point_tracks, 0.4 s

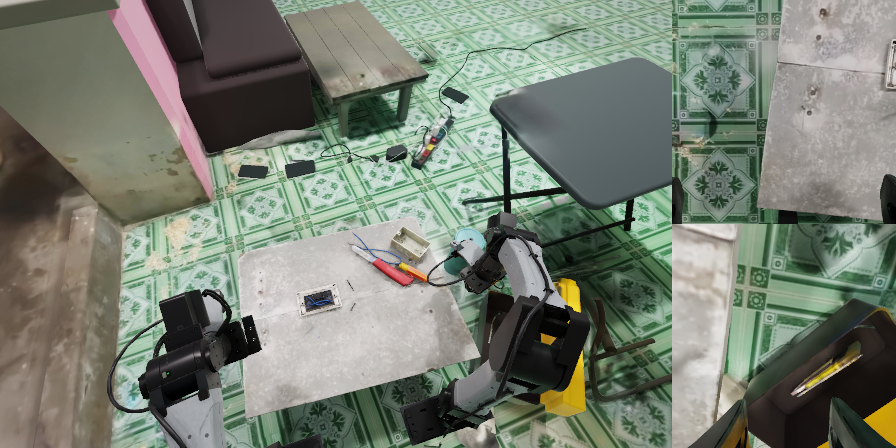R 375 162 861, 6 52 85, 86 -46 23, 40. L -222 235 640, -11 20 97, 94 -30 17, 98. Camera 893, 0 -50 -86
0: (490.5, 265.5, 0.759)
1: (466.1, 289.4, 0.854)
2: (483.0, 278.2, 0.867)
10: (209.1, 352.4, 0.523)
11: (254.4, 330.4, 0.650)
12: (196.0, 351.5, 0.630)

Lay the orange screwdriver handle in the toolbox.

0: (460.4, 252.8, 0.743)
1: (434.9, 278.6, 0.836)
2: (446.3, 260.2, 0.863)
10: (209.2, 352.1, 0.523)
11: (254.6, 330.2, 0.650)
12: (195.9, 351.4, 0.630)
